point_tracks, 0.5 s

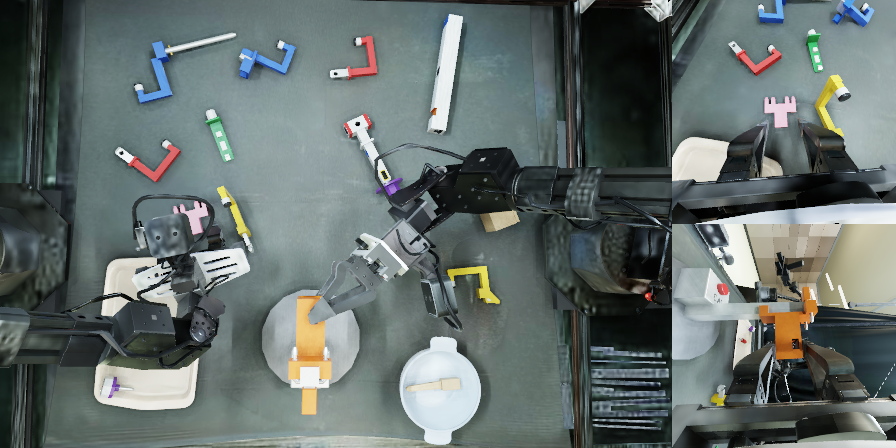R -23 105 519, -71 70 -9, 7 -6 -100, 36. L -216 12 678, -20 -62 76, 97 -24 6, 44. Camera 699, 5 -7 -100
0: (387.0, 241.6, 0.530)
1: (316.3, 309.4, 0.547)
2: (317.2, 315.9, 0.491)
10: (193.4, 288.0, 0.587)
11: (217.5, 226.7, 0.680)
12: (176.9, 236.5, 0.676)

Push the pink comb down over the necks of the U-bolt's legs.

0: (387.6, 249.5, 0.531)
1: (319.4, 320.9, 0.531)
2: (319.7, 323.7, 0.511)
10: (192.0, 286.4, 0.589)
11: (215.1, 224.9, 0.682)
12: (174.0, 234.9, 0.677)
